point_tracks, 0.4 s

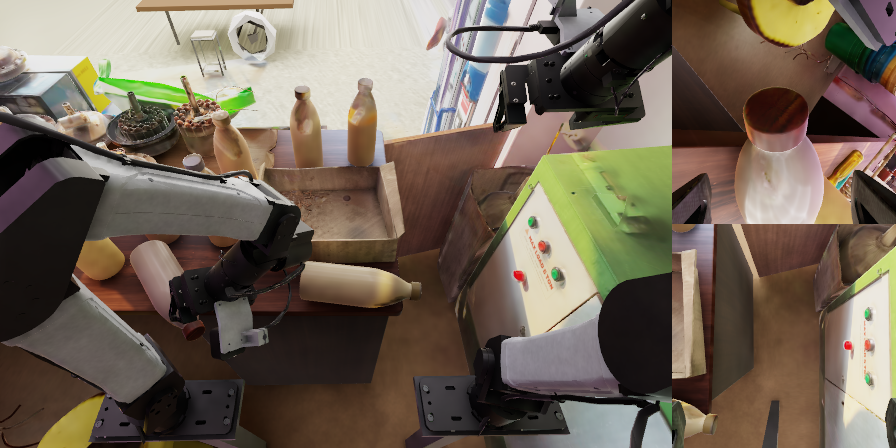R 262 -134 430, 1 19 98, 100 -2 0, 98. L -225 138 538, -65 54 53, -61 4 -79, 70. Camera 568, -2 -62 -78
0: (613.3, 58.6, 0.312)
1: (492.5, 122.2, 0.431)
2: (583.8, 119.9, 0.430)
10: (233.4, 275.0, 0.474)
11: (169.5, 316.0, 0.503)
12: (221.9, 302.8, 0.573)

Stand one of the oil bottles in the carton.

10: (226.5, 290.2, 0.496)
11: (164.8, 327.3, 0.523)
12: (211.2, 316.2, 0.588)
